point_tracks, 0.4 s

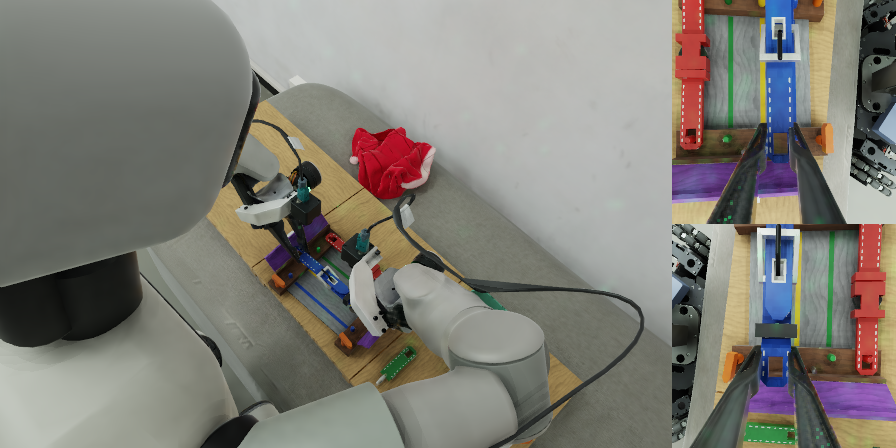R 32 110 695, -46 18 87, 68 -56 47, 18. L -53 41 736, 39 82 42, -68 56 -47, 15. Camera 755, 0 -55 -84
0: (408.3, 297.3, 0.591)
1: (349.6, 309.9, 0.686)
2: (367.0, 293.0, 0.704)
10: (264.5, 183.2, 0.686)
11: (292.0, 258.6, 0.728)
12: (308.7, 244.7, 0.744)

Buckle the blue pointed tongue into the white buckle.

0: (404.2, 304.3, 0.601)
1: (349.9, 313.6, 0.699)
2: (359.0, 304.9, 0.709)
10: (263.4, 191.1, 0.697)
11: (292.7, 263.1, 0.740)
12: (302.1, 255.5, 0.750)
